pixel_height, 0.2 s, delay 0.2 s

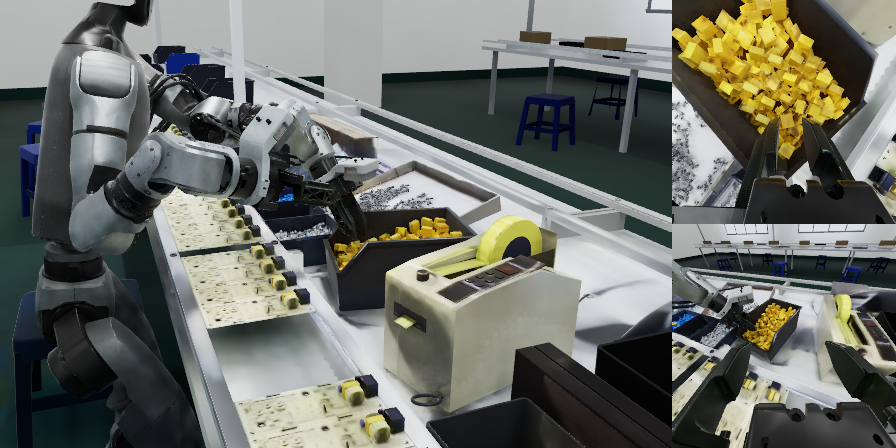R -33 234 814, 70 30 64, 67 4 -74, 82. L 36 368 1025, 47 81 -34, -58 -1 -82, 24. Camera 467, 0 33 95, 100 0 0

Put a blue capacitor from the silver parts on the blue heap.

R311189234500500500500 L349215124505504506494
